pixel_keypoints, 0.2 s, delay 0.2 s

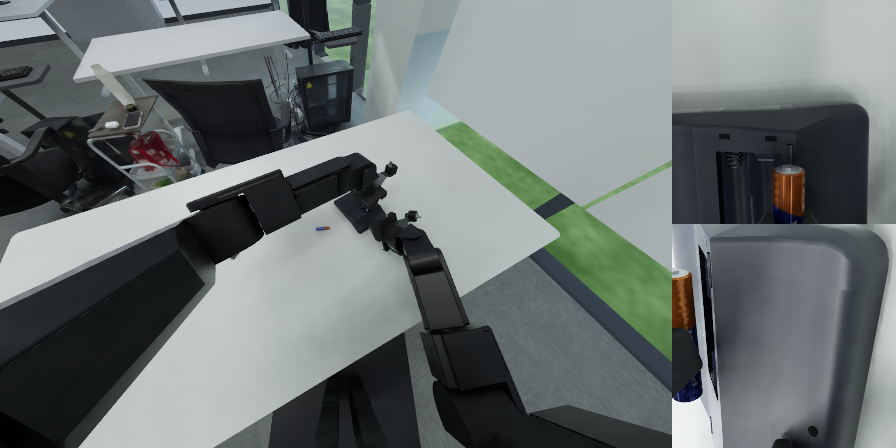R 109 -3 600, -49 -31 81, 35 79 51, 0. L 115 -58 604, 33 46 83, 53 64 -56, 9. Base. Camera 545, -1 -50 -87

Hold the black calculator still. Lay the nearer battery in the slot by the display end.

R563521506533497506535505506 L527437503536475508533470499
